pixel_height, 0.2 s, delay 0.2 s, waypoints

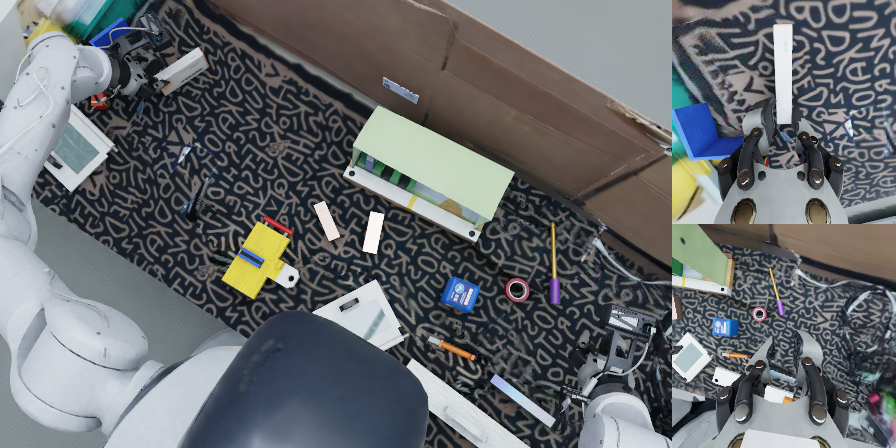R 418 1056 -10, 18 79 59, 95 0 -30, 24. L -349 1209 497, 40 87 29, 58 0 -81, 19. Camera 1272, 0 99 17, 100 0 0

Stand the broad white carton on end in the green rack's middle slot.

R595339216501500499501 L160079062499500498481
